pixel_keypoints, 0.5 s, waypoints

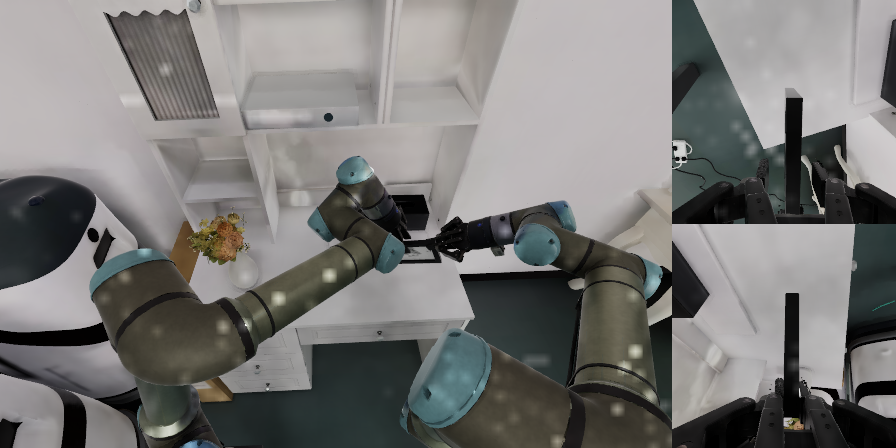R 268 57 874, -71 24 66, -22 82 -53, 15. L 200 55 893, 53 56 63, 21 -82 54, 43. Camera 988, -2 -69 -72

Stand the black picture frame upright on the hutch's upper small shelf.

R638517500595525496595535505 L556500518573519518571551514
